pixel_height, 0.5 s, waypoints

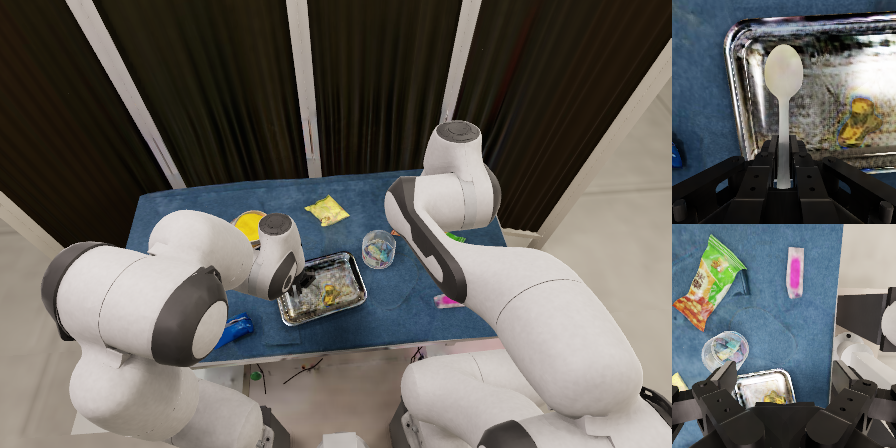R 190 786 501, 1 100 0, 10 0 -100, 85. L -141 1021 485, 1 100 0, 97 -1 22, 9. Camera 1101, -2 82 57, 100 3 0

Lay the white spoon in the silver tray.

L298297045500490501491
